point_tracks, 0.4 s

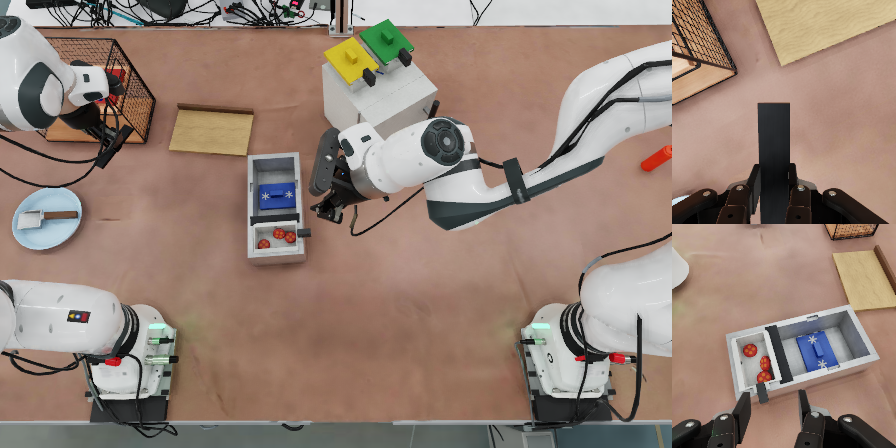R -37 -54 849, -55 16 82, 18 -93 31, 44. L -543 -192 972, 0 35 94, 90 42 -16, 26. Camera 1044, 0 -34 -94
0: (351.4, 184.7, 0.751)
1: (315.5, 212.5, 0.839)
2: (321.5, 184.7, 0.859)
10: (82.3, 114.5, 0.860)
11: (119.6, 148.2, 0.968)
12: (104.2, 140.9, 0.976)

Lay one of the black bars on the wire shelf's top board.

0: (340.2, 201.2, 0.820)
1: (309.5, 232.2, 0.902)
2: (309.9, 205.8, 0.924)
10: (44.6, 105.6, 0.856)
11: (82.0, 137.6, 0.968)
12: (74.4, 135.8, 0.970)
